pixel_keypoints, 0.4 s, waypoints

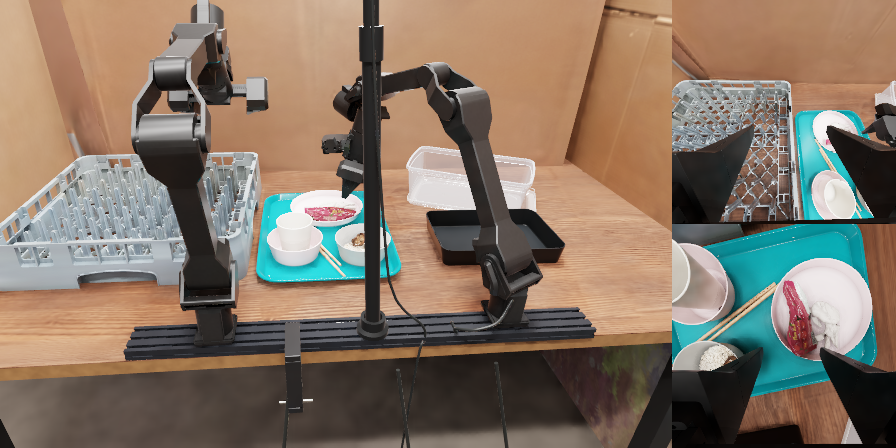R 26 -85 1092, -26 83 49, 14 -47 87, 66. L -228 -234 957, -6 20 98, 100 -3 6, 86. Camera 556, 0 -88 -48

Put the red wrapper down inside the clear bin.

R505397556491473551486455536 L379289500417331500363332500
